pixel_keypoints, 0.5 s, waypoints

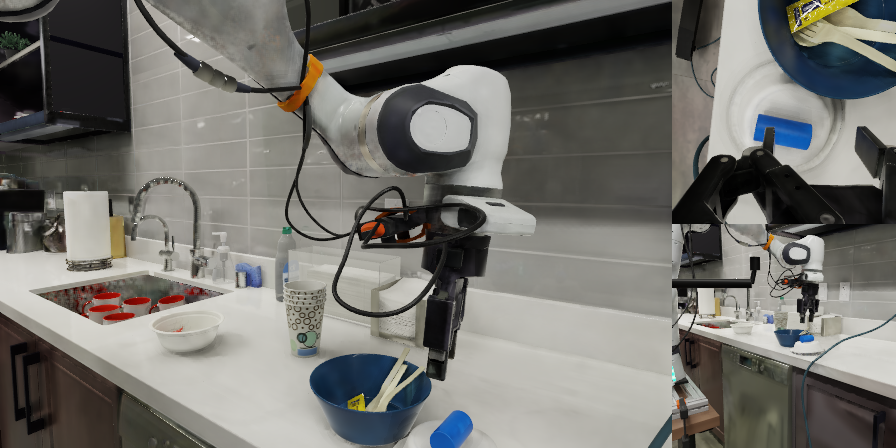R 131 172 482, -8 99 9, 42 -5 91, 66. Camera 344, 0 -100 -9

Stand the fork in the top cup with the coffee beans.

R610557627599697618579671584
